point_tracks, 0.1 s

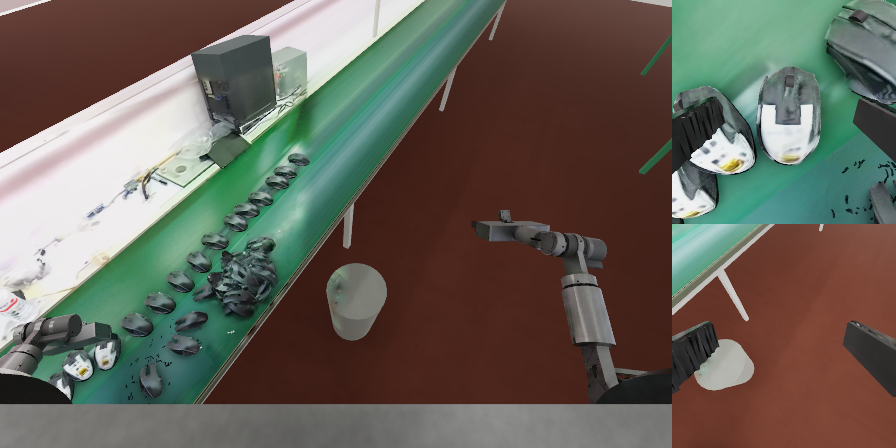R 499 1 1038, -1 -15 99, 100 0 1, 96. L -790 390 1060, -9 40 91, 95 -24 20, 96. Base. Camera 1153, 1 -61 -79
0: (510.3, 230.6, 0.920)
1: (472.1, 224.4, 1.037)
2: (507.7, 224.2, 1.039)
10: (73.8, 339.4, 0.950)
11: (116.5, 336.3, 1.072)
12: (78.1, 347.4, 1.048)
base: (0.000, 0.000, 0.000)

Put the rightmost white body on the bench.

0: (510.3, 230.6, 0.919)
1: (472.3, 224.4, 1.037)
2: (507.5, 224.2, 1.039)
10: (74.8, 340.3, 0.954)
11: (116.6, 337.3, 1.075)
12: (79.8, 348.0, 1.052)
